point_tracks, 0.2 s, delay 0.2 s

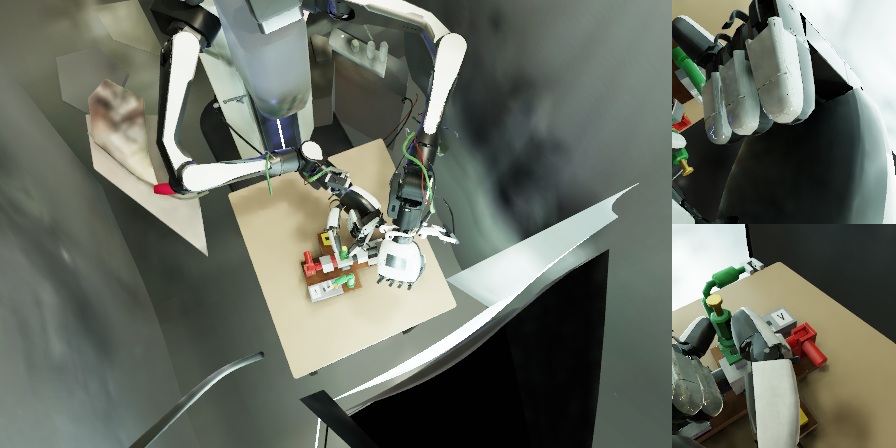R 21 61 1371, -24 92 29, -97 -25 -2, 13, tips 44 93 64, 45 54 69, 22 75 5, 35 74 -9, 46 75 -28. L 147 77 1381, -36 0 93, -19 98 -7, 35, tips 38 -104 73, 39 -44 75, 22 -73 14, 36 -74 -2, 51 -73 -16. Camera 1452, 0 -28 -96
0: (358.0, 201.8, 1.336)
1: (351.8, 251.9, 1.372)
2: (338.0, 248.4, 1.371)
3: (0.044, 0.093, 0.064)
4: (0.045, 0.054, 0.069)
5: (0.022, 0.075, 0.005)
6: (0.035, 0.074, -0.009)
7: (0.046, 0.075, -0.028)
10: (424.0, 260.1, 1.269)
11: (396.4, 268.6, 1.379)
12: (400.8, 245.5, 1.383)
13: (0.038, -0.104, 0.073)
14: (0.039, -0.044, 0.075)
15: (0.022, -0.073, 0.014)
16: (0.036, -0.074, -0.002)
17: (0.051, -0.073, -0.016)

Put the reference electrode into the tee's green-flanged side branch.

0: (357.8, 203.0, 1.345)
1: (349.2, 252.1, 1.380)
2: (340.7, 250.0, 1.380)
3: (0.044, 0.094, 0.064)
10: (424.0, 260.2, 1.269)
11: (396.2, 269.7, 1.379)
12: (400.9, 244.4, 1.383)
